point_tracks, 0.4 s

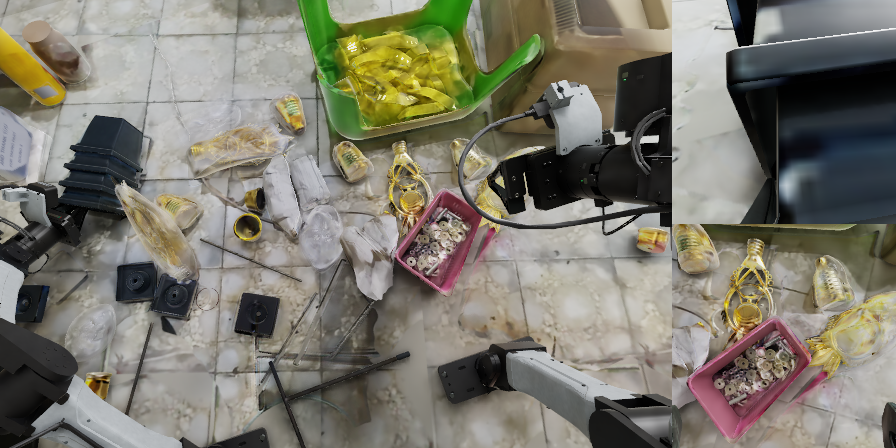R 263 -73 500, -15 -16 98, 95 -29 10, 98. L -537 -46 774, 30 -65 69, 95 27 -16, 6. Camera 765, 0 -29 -96
0: (602.9, 173.1, 0.383)
1: (488.3, 182.9, 0.495)
2: (565.8, 159.3, 0.506)
10: (34.1, 241.3, 0.691)
11: (88.7, 204.1, 0.772)
12: (78.5, 201.0, 0.777)

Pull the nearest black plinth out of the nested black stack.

10: (11.9, 235.0, 0.653)
11: (67.7, 191.9, 0.726)
12: (59.0, 188.8, 0.728)
